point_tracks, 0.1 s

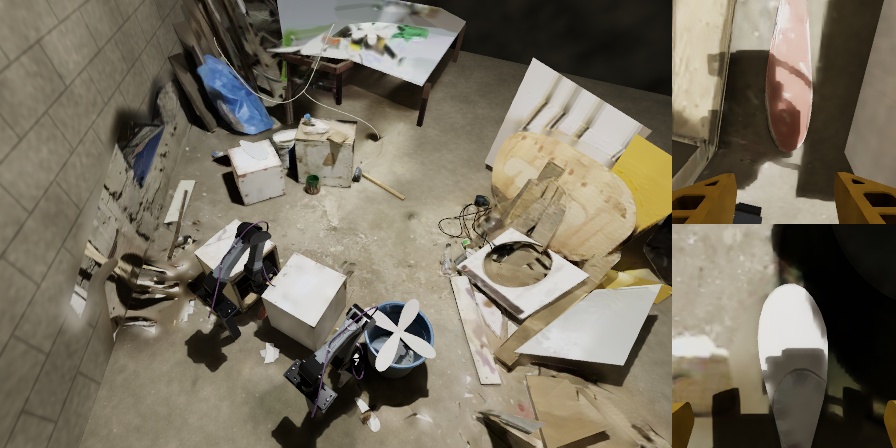R 59 662 1637, 21 35 91, 86 38 -35, 93. L -395 371 1807, 0 60 80, 93 30 -23, 45. Camera 1770, 0 -65 -76
0: (343.5, 361.7, 1.528)
1: (338.3, 355.2, 1.657)
2: (358.6, 367.4, 1.617)
10: (257.5, 283.4, 1.711)
11: (267.2, 295.9, 1.800)
12: (256.4, 291.7, 1.815)

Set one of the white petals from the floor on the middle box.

0: (344.0, 366.2, 1.547)
1: (338.7, 358.4, 1.676)
2: (358.3, 371.6, 1.638)
10: (261.0, 284.2, 1.763)
11: (271.3, 295.7, 1.852)
12: (260.5, 293.2, 1.864)
